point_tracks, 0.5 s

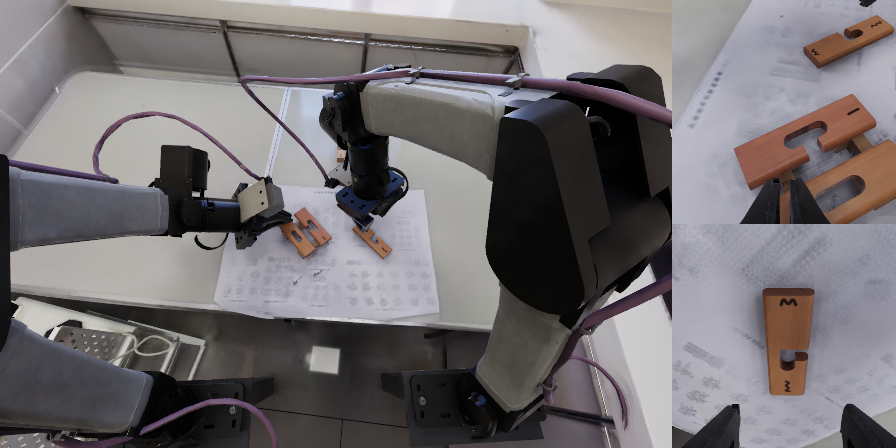R 66 -9 538, 13 58 80, 73 -60 32, 44. L -98 -11 547, 81 3 59, 24 90 -36, 4. Camera 552, 3 -44 -90
0: (369.2, 173.1, 0.441)
1: (359.3, 229.8, 0.528)
2: (382.9, 209.4, 0.548)
10: (219.0, 215.3, 0.476)
11: (285.9, 223.7, 0.543)
12: (283.7, 212.5, 0.552)

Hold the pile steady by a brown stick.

0: (361.3, 175.2, 0.465)
1: (352.4, 229.1, 0.551)
2: (376.0, 209.5, 0.572)
10: (217.2, 214.2, 0.488)
11: (282.7, 223.5, 0.554)
12: (280.7, 213.2, 0.564)
